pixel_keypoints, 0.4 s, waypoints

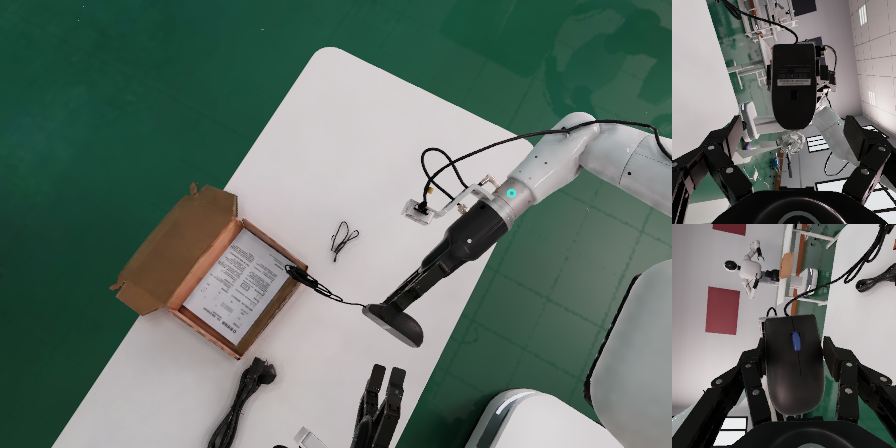R 79 141 885, -75 65 -8, -3 8 100, 57. L 85 222 872, 29 -92 26, 21 -20 -96, 98. Camera 1191, 0 -29 -96

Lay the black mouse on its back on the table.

R604558497550632521547629475 L533825500566711503543707497
